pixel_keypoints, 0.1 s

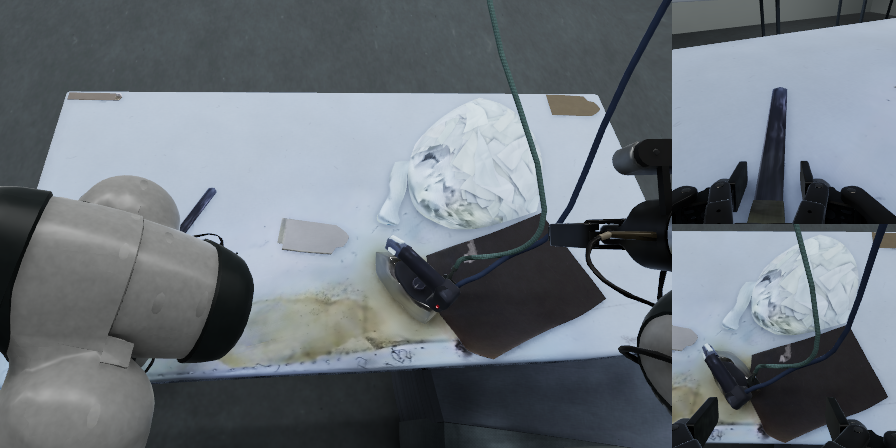R 331 11 571, -9 0 100, 100 -3 9, 89. L -363 45 925, 33 -49 80, 91 40 -13, 49. Camera 877, 7 -46 -89

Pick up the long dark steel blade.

L296579500348539501323522500
